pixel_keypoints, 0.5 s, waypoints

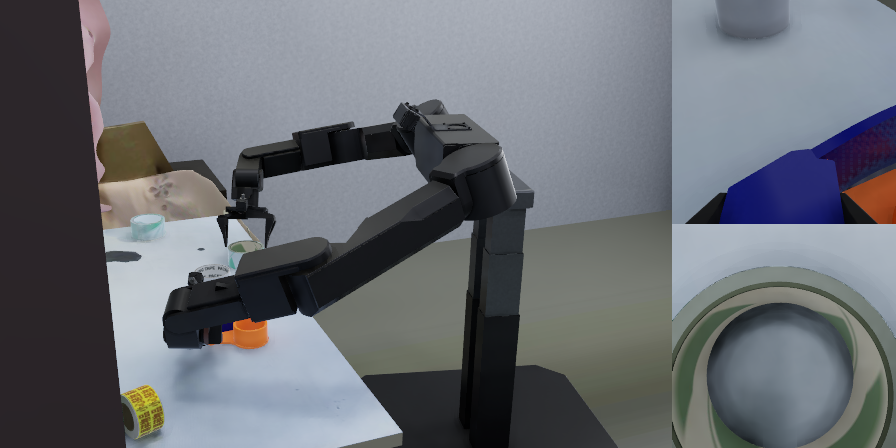R -230 48 2049, -2 100 -7, -100 -2 4, 99. L -268 198 1637, 4 -1 100, 100 1 -4, 43. Base. Camera 796, 0 -94 -34

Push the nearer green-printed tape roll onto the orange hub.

R413464498437534498388533498 L357657500381645501359644500 B500500500
